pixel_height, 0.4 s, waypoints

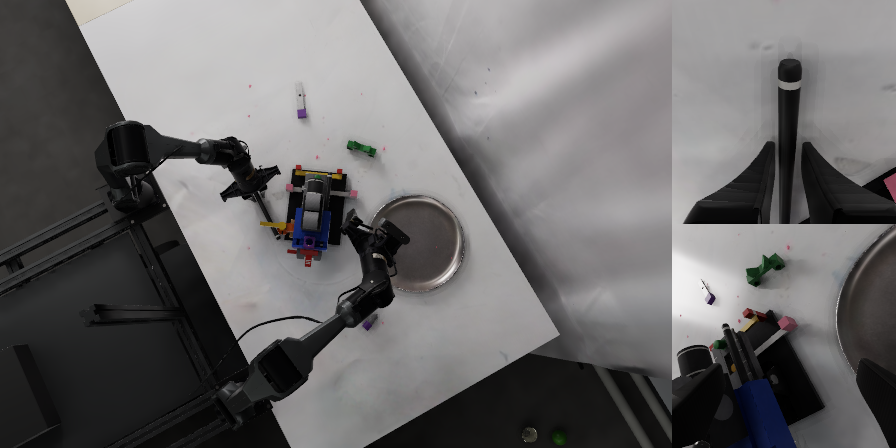R 76 1282 203, -7 70 71, 69 55 -47, 99. L -212 1426 313, 12 97 -23, 89 0 45, 19. Camera 1442, 0 99 16, 100 0 0

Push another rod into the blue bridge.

R367227160500500500501 L256192036500500500481
